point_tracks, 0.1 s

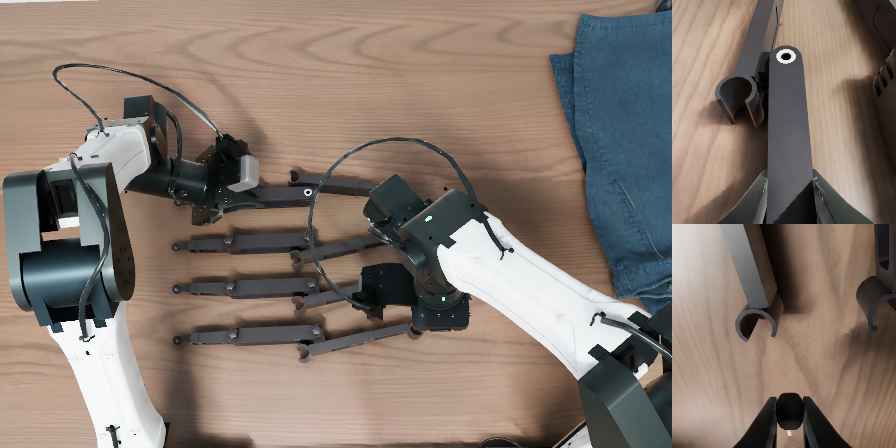R 133 109 845, 13 41 90, 2 -91 41, 12. L -116 -40 954, 82 17 55, 4 94 -35, 19. Camera 907, -2 -34 -94
0: (439.4, 276.1, 0.737)
1: (438.3, 319.0, 0.839)
2: (437.2, 295.1, 0.852)
10: (180.0, 180.2, 0.889)
11: (257.3, 209.2, 0.947)
12: (257.4, 184.7, 0.961)

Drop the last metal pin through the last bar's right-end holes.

0: (434.7, 245.3, 0.740)
1: (411.7, 295.1, 0.839)
2: (410.6, 275.0, 0.852)
10: (179.9, 180.1, 0.889)
11: (257.2, 206.8, 0.949)
12: (257.3, 187.1, 0.960)
